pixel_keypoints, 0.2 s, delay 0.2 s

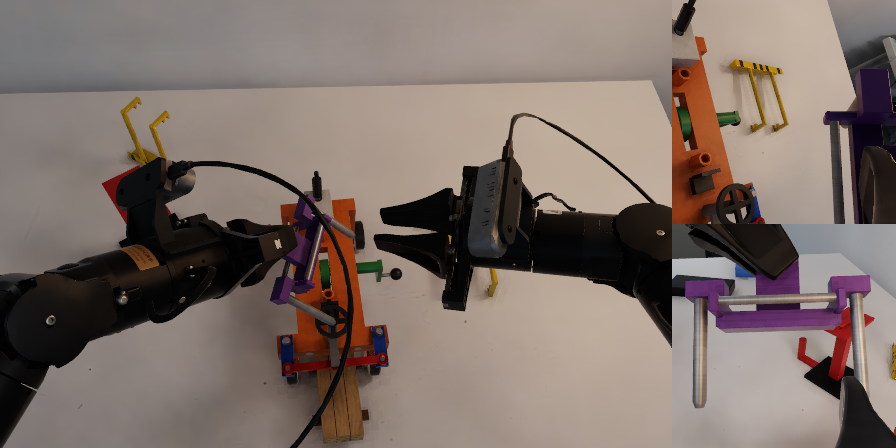R 52 4 586, -94 -7 33, 23 -85 47, 22. L -53 14 553, 66 -21 72, 70 -19 -69, 10. Camera 813, 0 -54 -84

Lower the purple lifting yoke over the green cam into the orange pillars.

R711533535581535537593489553 L382500563465470597448476575
